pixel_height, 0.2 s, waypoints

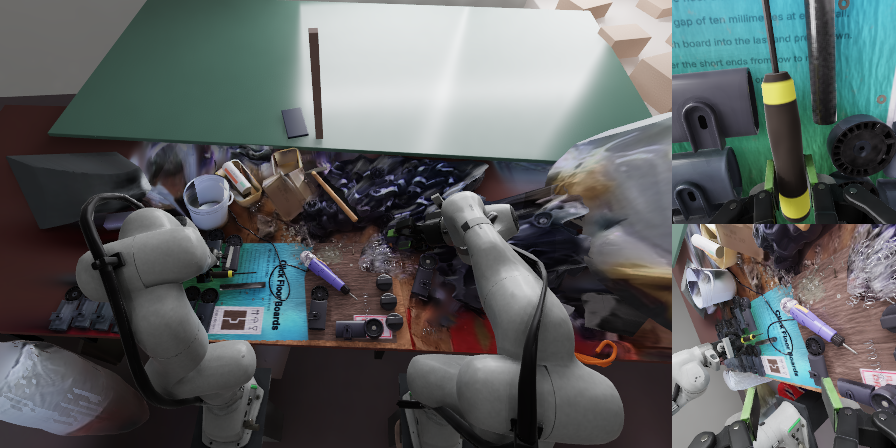R 176 947 570, -73 64 21, 62 76 -18, 60. L -472 1219 583, -1 100 0, 6 0 -100, 28. Camera 1260, 0 83 55, 100 1 0

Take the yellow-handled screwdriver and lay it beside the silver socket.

R396240313500500500499 L211277028501500500473
